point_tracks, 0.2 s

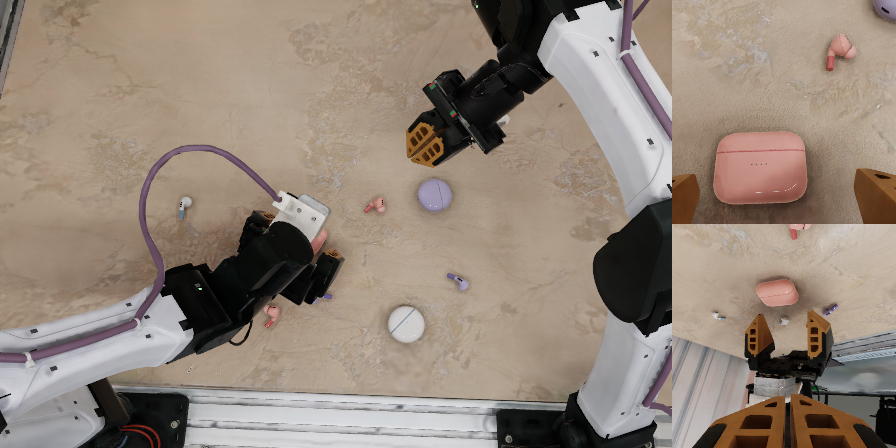R 97 -84 683, -61 51 61, 57 81 -10, 0. L -46 23 786, 35 -34 87, 85 50 -16, 75. Camera 802, 1 -31 -95
0: (496.9, 87.9, 0.610)
1: (413.0, 146.7, 0.684)
2: (422.9, 160.2, 0.682)
10: (261.7, 277.5, 0.682)
11: (332.3, 258.3, 0.779)
12: (273.6, 223.5, 0.794)

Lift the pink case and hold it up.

0: (499.7, 90.9, 0.608)
1: (416.1, 151.7, 0.681)
2: (426.2, 165.1, 0.679)
10: (262.4, 267.8, 0.706)
11: (330.4, 248.1, 0.802)
12: (274.8, 215.7, 0.816)
